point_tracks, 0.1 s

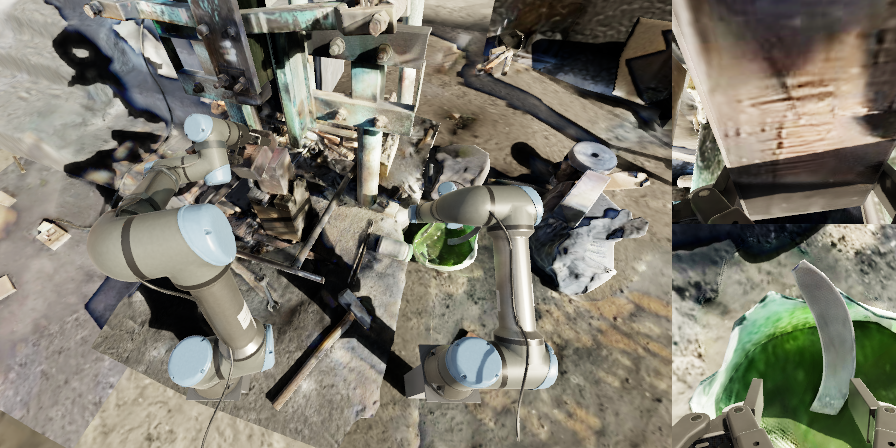R 616 -8 1485, 49 45 74, -1 86 -51, 60. L -282 -315 1100, 32 -16 93, -91 -34 25, 87. Camera 1502, -1 -55 -84
0: (454.7, 210.8, 1.396)
1: (457.8, 215.7, 1.506)
2: (461.0, 229.4, 1.465)
10: (239.5, 135.0, 0.988)
11: (247.7, 135.1, 1.113)
12: (272.0, 142.7, 1.086)

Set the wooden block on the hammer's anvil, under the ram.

0: (454.7, 210.8, 1.396)
1: (457.8, 215.7, 1.505)
2: (461.1, 229.4, 1.464)
10: (242.2, 132.6, 0.997)
11: (254.5, 134.3, 1.117)
12: (269.7, 139.1, 1.100)
